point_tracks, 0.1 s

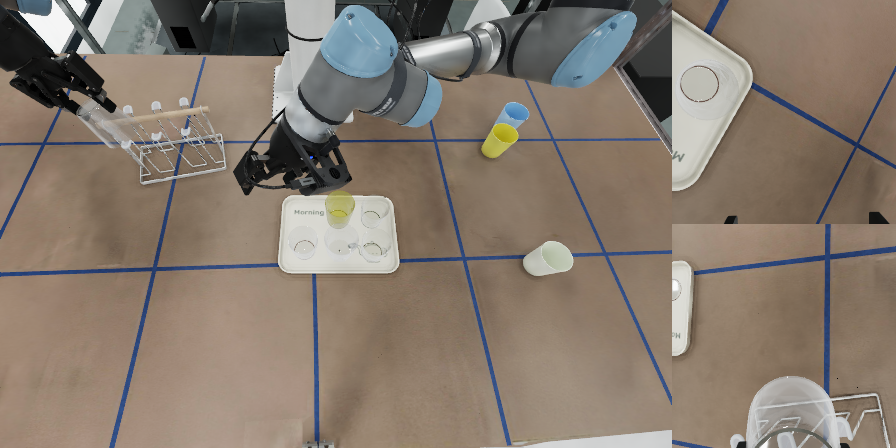R -468 -221 551, 29 43 86, -96 15 25, 65. L -133 -71 533, -54 43 73, -70 26 -67, 88. Camera 704, 5 -41 -91
0: (22.1, 53.8, 0.449)
1: (114.5, 106.3, 0.541)
2: (82.4, 116.9, 0.562)
10: (292.9, 147.6, 0.446)
11: (239.8, 192.1, 0.497)
12: (289.0, 182.4, 0.569)

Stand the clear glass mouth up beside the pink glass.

0: (12.5, 52.3, 0.430)
1: (108.7, 101.3, 0.508)
2: (98.4, 112.2, 0.530)
10: (294.1, 130.2, 0.436)
11: (224.7, 165.8, 0.463)
12: (274.9, 170.5, 0.549)
